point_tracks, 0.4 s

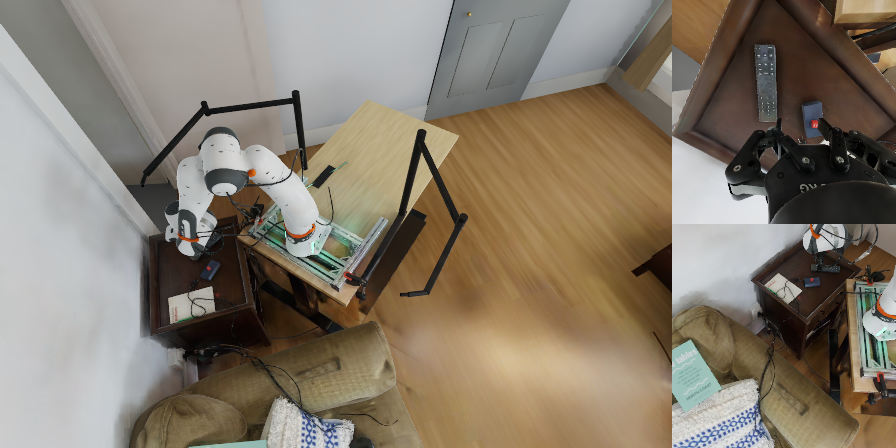R -599 128 1589, -2 55 84, 82 48 -30, 64. Camera 1640, 0 -56 -83
0: (193.7, 238.7, 1.489)
1: (195.5, 247.8, 1.602)
2: (208.9, 257.3, 1.576)

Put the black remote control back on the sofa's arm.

0: (193.0, 225.6, 1.556)
1: (194.5, 235.1, 1.671)
2: (209.1, 244.8, 1.640)
